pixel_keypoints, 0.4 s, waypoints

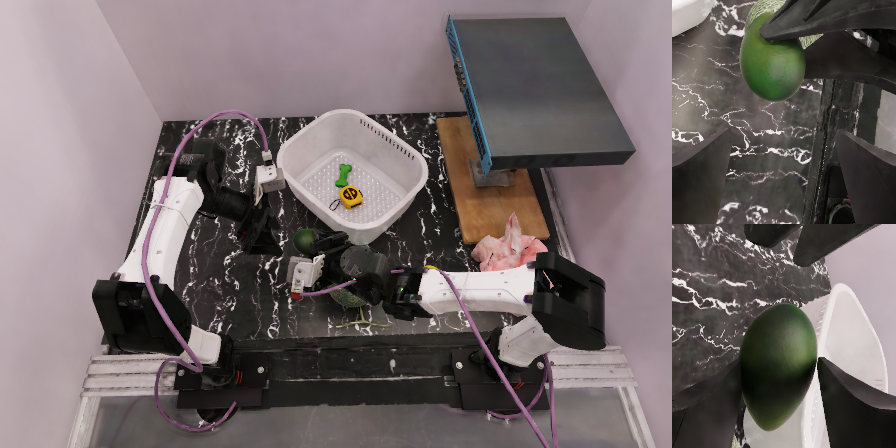R -48 47 857, -77 -35 53, 18 -92 -34, 53. L -121 23 831, 82 30 48, 20 64 -74, 76. Camera 957, -2 -50 -87

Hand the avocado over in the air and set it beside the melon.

R517571506470548493472527510 L385489500444543497439492502
